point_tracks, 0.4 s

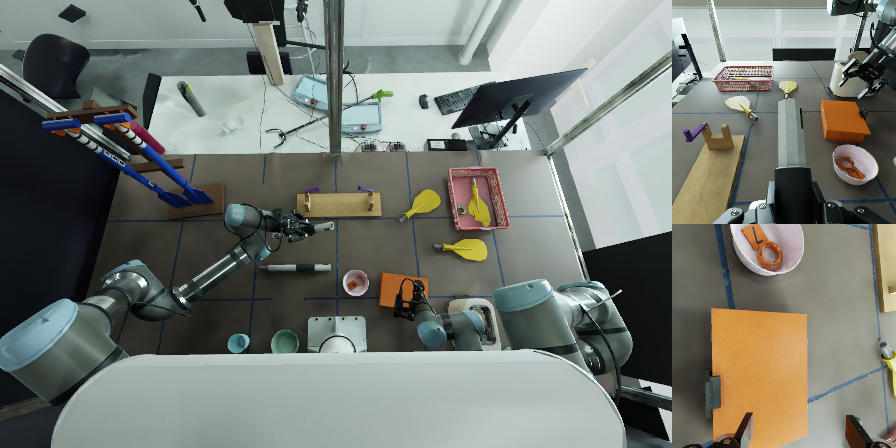R 322 286 1096, 8 -18 98, 14 -97 -19, 86. L -105 22 1067, 83 18 53, 0 95 -32, 37. Camera 1276, -1 -32 -95
0: (418.8, 305.8, 0.979)
1: (409.9, 303.4, 1.106)
2: (414.8, 280.2, 1.086)
10: (283.1, 224.1, 1.003)
11: (310.2, 236.0, 1.058)
12: (310.6, 222.8, 1.076)

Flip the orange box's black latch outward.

0: (417.3, 310.6, 0.977)
1: (408.4, 306.4, 1.105)
2: (413.1, 283.6, 1.081)
10: (283.0, 224.1, 1.003)
11: (310.3, 231.7, 1.064)
12: (310.5, 227.0, 1.070)
